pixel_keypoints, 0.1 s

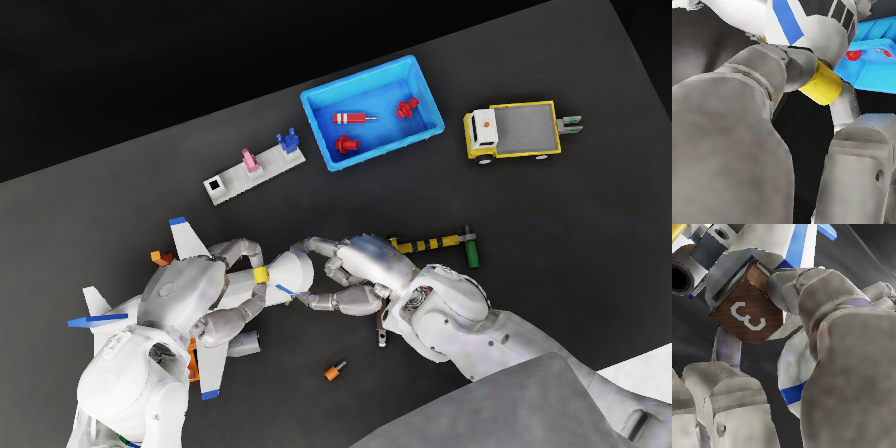R -55 80 914, -92 28 29, 21 95 -23, 27, tips -42 -82 195, -40 -118 196, -19 -80 96, 0 -82 92, 20 -87 81. L -97 68 818, 62 -3 79, -29 -94 20, 14, tips -39 89 192, -39 113 195, -17 78 100, 1 80 93, 21 83 84. Camera 998, 0 -20 -98

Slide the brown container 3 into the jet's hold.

R540551500458551502466615498t500500500i500500500l500500500 L351593500423562499428594501t500499500i500500500m500500500
